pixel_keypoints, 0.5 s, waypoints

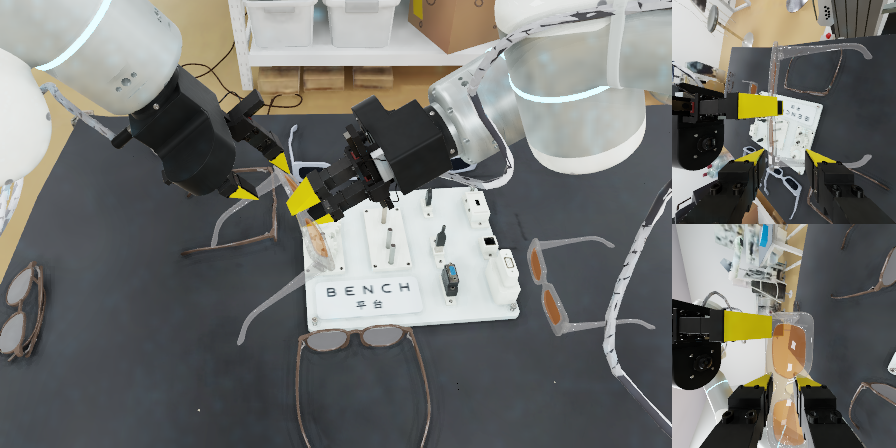R -35 -15 611, -87 49 7, 35 50 79, 22. L -82 -55 636, 54 39 74, -77 58 25, 44. Camera 685, 0 -65 -76

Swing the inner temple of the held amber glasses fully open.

R564399500465474514472488486 L339309421402429435446374433
